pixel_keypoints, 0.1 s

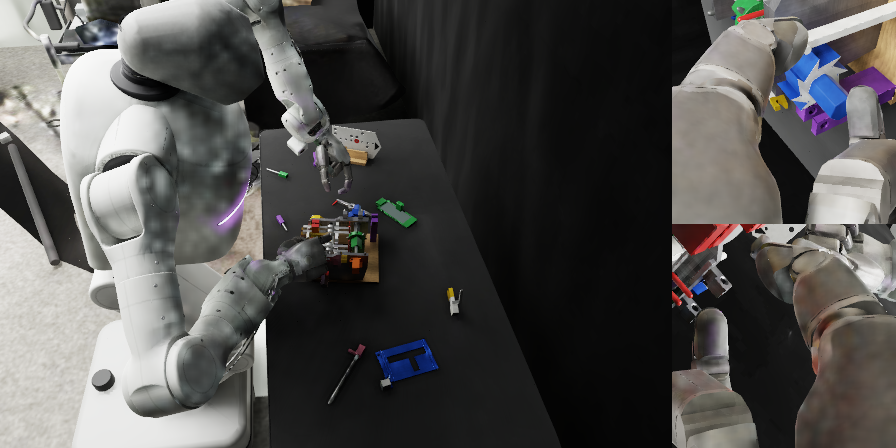R -59 43 1214, 7 -17 98, -100 -2 7, 28, tips -46 -76 197, -43 -112 197, -24 -78 97, -5 -82 91, 16 -87 80. L -7 -95 1364, -10 99 -7, 72 13 68, 32, tips -46 74 197, -45 116 197, -25 77 99, -5 79 94, 14 83 85. Camera 1058, 0 -69 -73

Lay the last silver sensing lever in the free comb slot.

R470543500487526500464526500t500499500i500501500 L499385506503450507492448511
